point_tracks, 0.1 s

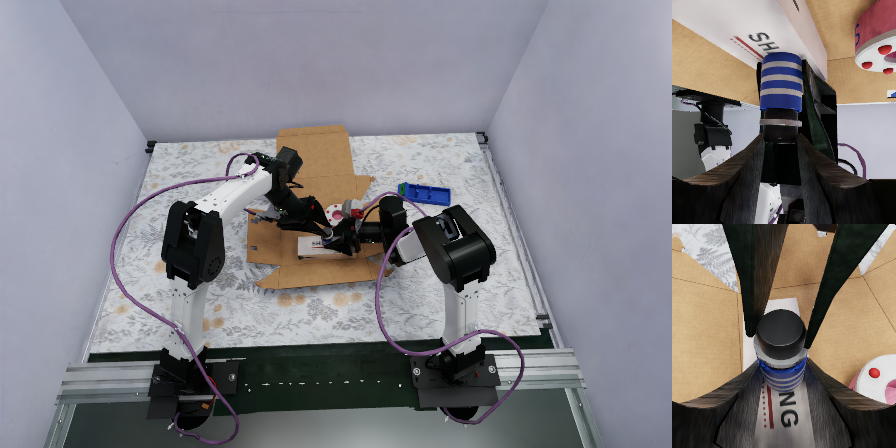R -20 43 981, -99 2 17, 8 -84 53, 33. L -33 15 942, 52 60 60, 33 -79 51, 26. Camera 913, -1 -53 -85
0: (373.1, 239.4, 0.961)
1: (327.9, 248.3, 0.967)
2: (329.6, 231.5, 0.995)
10: (296.4, 200.1, 0.870)
11: (326.5, 222.8, 0.953)
12: (320.3, 236.9, 0.930)

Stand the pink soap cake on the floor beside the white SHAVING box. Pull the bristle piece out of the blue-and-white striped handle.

0: (374.0, 241.0, 0.962)
1: (329.4, 244.6, 0.978)
2: (330.1, 238.3, 0.989)
10: (294.8, 194.4, 0.845)
11: (323.8, 222.4, 0.922)
12: (321.0, 228.7, 0.912)
